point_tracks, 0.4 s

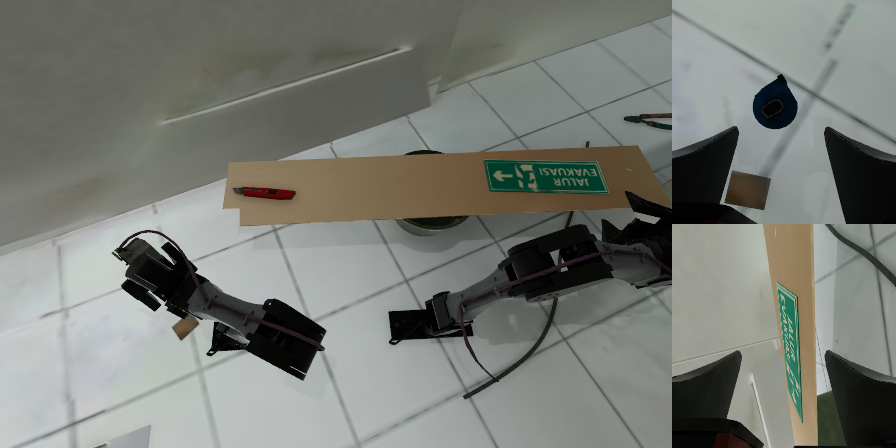R 669 -32 819, 33 -64 69, -7 71 70, 86. L -441 143 890, -67 -12 73, 58 -70 42, 86. Camera 945, -2 -46 -89
0: (633.5, 245.2, 0.736)
1: (635.5, 193.0, 0.782)
2: (606.6, 226.3, 0.856)
10: (179.8, 292.3, 0.802)
11: (179.5, 264.2, 0.912)
12: (146.8, 296.1, 0.868)

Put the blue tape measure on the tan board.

0: (633.6, 245.2, 0.736)
1: (635.7, 192.8, 0.782)
2: (606.4, 226.5, 0.856)
10: (177.7, 296.7, 0.807)
11: (178.0, 267.3, 0.916)
12: (146.1, 300.1, 0.875)
